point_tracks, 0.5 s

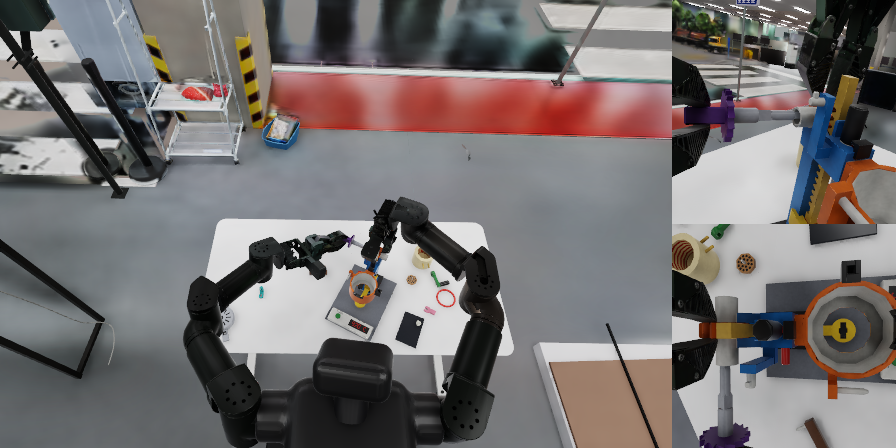R 159 90 1344, 4 46 89, -88 -40 25, 15. L 34 54 1394, 80 -21 56, -19 80 57, 16. Camera 1399, 2 -56 -83
0: (382.8, 234.7, 1.238)
1: (384.8, 251.3, 1.340)
2: (375.9, 247.2, 1.349)
10: (318.3, 246.4, 1.326)
11: (344.1, 242.3, 1.404)
12: (346.1, 234.8, 1.383)

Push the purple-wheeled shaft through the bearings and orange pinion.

0: (382.8, 234.6, 1.238)
1: (382.9, 250.4, 1.342)
2: (377.8, 248.0, 1.347)
10: (321.0, 247.9, 1.324)
11: (347.0, 242.1, 1.397)
12: (348.1, 238.0, 1.386)
